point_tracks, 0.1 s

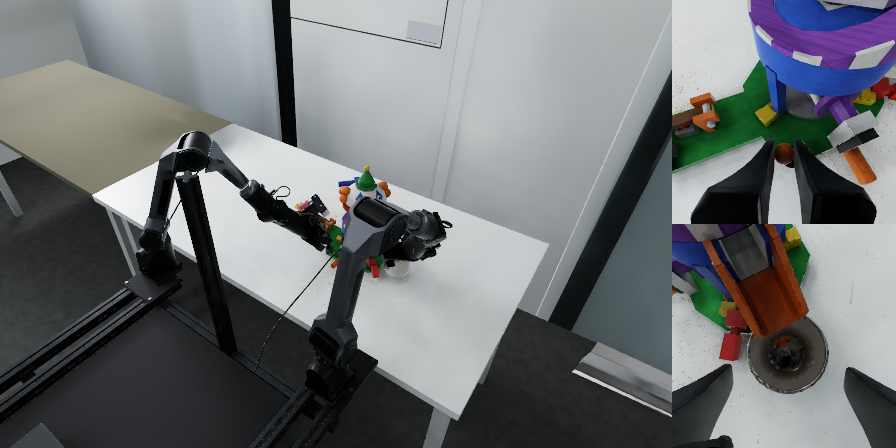R 188 98 1254, -16 40 90, 95 -19 26, 94. L -29 43 1351, 63 36 69, 42 59 -69, 16. Camera 948, 1 -77 -63
0: (417.1, 243.2, 1.146)
1: (384.5, 263.4, 1.240)
2: (421.6, 254.7, 1.269)
10: (299.0, 223.8, 1.269)
11: (328.8, 242.0, 1.339)
12: (323.9, 234.6, 1.364)

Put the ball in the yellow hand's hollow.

0: (417.3, 243.2, 1.146)
1: (384.5, 263.4, 1.240)
2: (421.7, 254.6, 1.269)
10: (297.6, 206.7, 1.235)
11: (329.8, 225.7, 1.300)
12: (327.7, 221.7, 1.314)
